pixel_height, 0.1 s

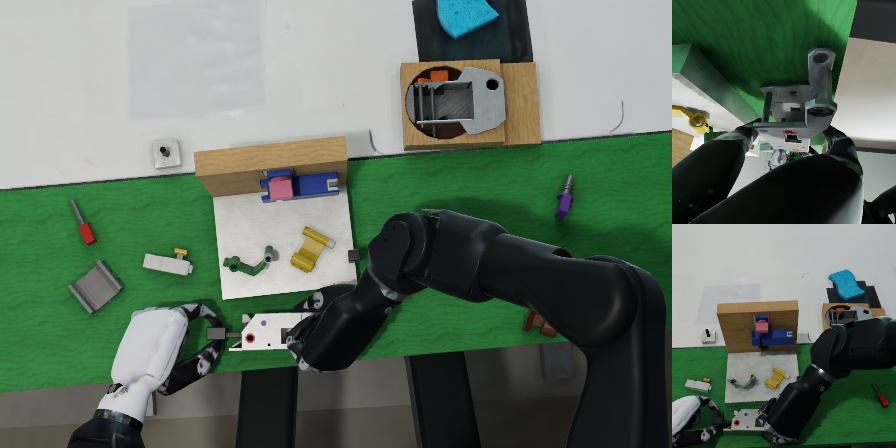R -42 1190 24, -69 71 14, -9 11 -99, 44, tips 6 90 174, 8 152 188, -6 94 121, -25 98 124, -43 98 120. L -145 1192 18, 71 70 7, -3 -6 100, 15, tips 4 119 162, 5 160 167, 14 113 108, 34 116 106, 51 119 104. Camera 1218, 0 99 13, 100 0 0

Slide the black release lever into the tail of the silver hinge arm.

R302325027501501500456t500500500i500500500l500500500 L217332025500499500485t500500500i500500500
